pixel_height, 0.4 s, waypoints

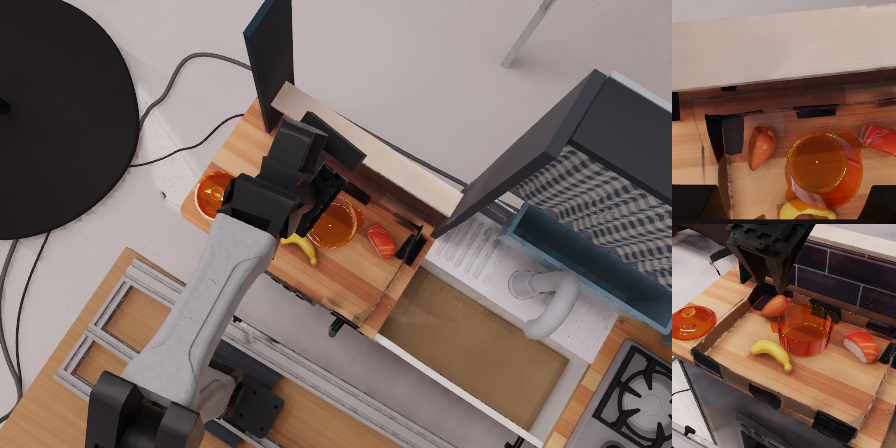R -50 845 146, 24 93 29, 77 0 -64, 33. Camera 953, 1 99 15, 100 -1 0

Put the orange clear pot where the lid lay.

R303211088499496500499
